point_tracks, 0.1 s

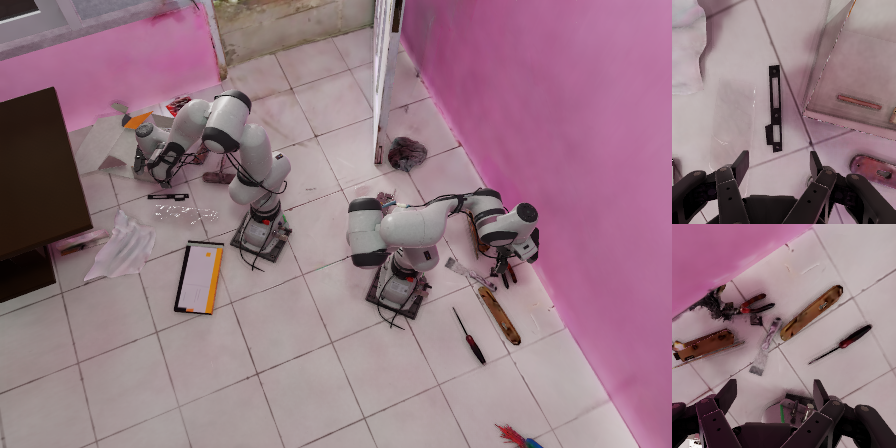R 567 123 2065, -1 45 89, -19 88 -45, 89. L -684 -185 2422, 1 44 90, -1 -90 44, 74. Camera 2214, 1 -45 -90
0: (506.3, 244.6, 1.958)
1: (498.2, 245.1, 2.090)
2: (496.1, 273.1, 2.041)
10: (162.3, 163.8, 2.314)
11: (171.4, 169.4, 2.442)
12: (168.9, 189.2, 2.401)

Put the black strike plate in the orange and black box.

0: (506.3, 244.6, 1.958)
1: (498.2, 245.1, 2.090)
2: (496.2, 273.1, 2.041)
10: (165.1, 167.4, 2.327)
11: (173.6, 173.0, 2.455)
12: (171.3, 192.7, 2.413)
